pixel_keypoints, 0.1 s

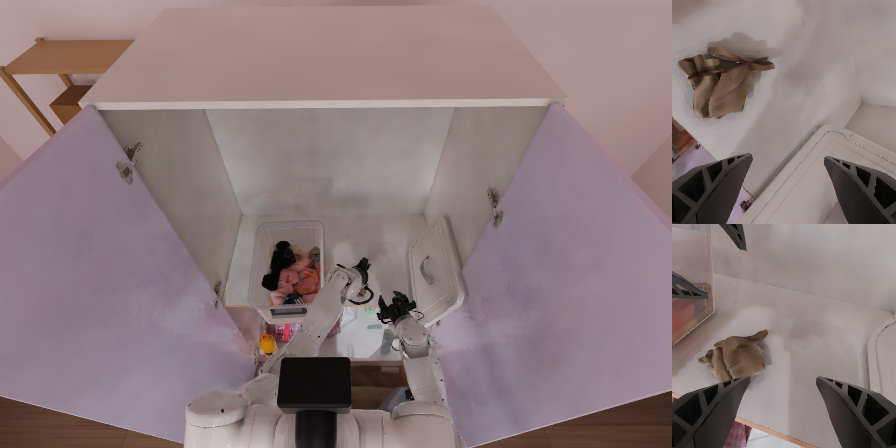R 202 278 1255, -22 -42 88, 95 -30 9, 48. L 113 194 1258, 36 1 93, 40 -91 -14, 52. Camera 1312, -1 -63 -78

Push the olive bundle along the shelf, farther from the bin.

R548640523532613523545608524 L513562464528552468521574463
